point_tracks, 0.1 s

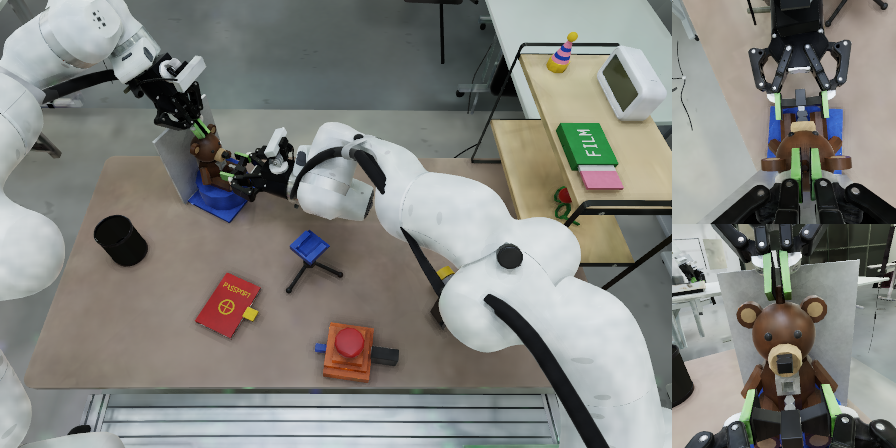R -243 -135 977, -91 -29 29, 40 -77 49, 58. L -293 -202 910, 45 62 64, -40 78 -48, 9. Camera 879, 2 -53 -85
0: (276.6, 179.3, 0.942)
1: (222.7, 178.1, 0.958)
2: (240.2, 154.3, 0.996)
10: (161.4, 84.8, 0.833)
11: (197.2, 135.6, 0.903)
12: (204.6, 126.5, 0.917)

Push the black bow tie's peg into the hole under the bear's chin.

0: (276.3, 179.2, 0.943)
1: (227.0, 171.7, 0.968)
2: (235.7, 159.9, 0.987)
10: (163.5, 85.5, 0.834)
11: (200.3, 134.9, 0.906)
12: (205.4, 128.6, 0.915)
